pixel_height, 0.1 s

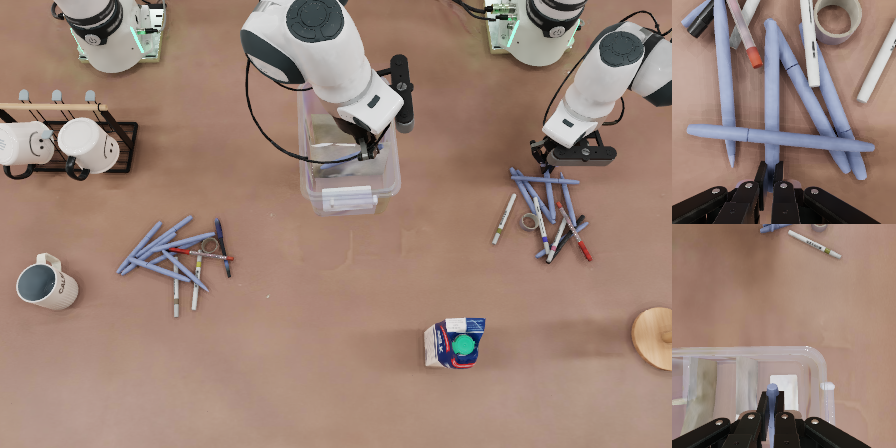R 54 828 459, 26 97 3, 6 1 -100, 8. L 463 1042 521, 0 99 -13, -100 0 2, 9. Camera 1059, -2 94 35, 100 2 0

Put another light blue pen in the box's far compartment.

R365152207500501484492 L550137044512501499491
